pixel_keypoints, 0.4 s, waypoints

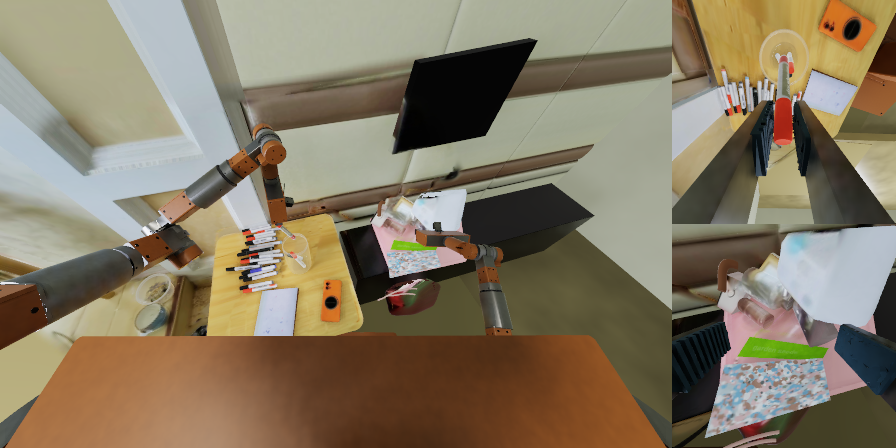R 390 35 920, 0 -15 99, 100 2 0, 88. L -188 -15 708, -10 64 76, 32 75 -59, 15. Base. Camera 883, 1 -62 -79

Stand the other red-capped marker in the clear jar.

R605522500 L459485651458521636458514622 B500500500
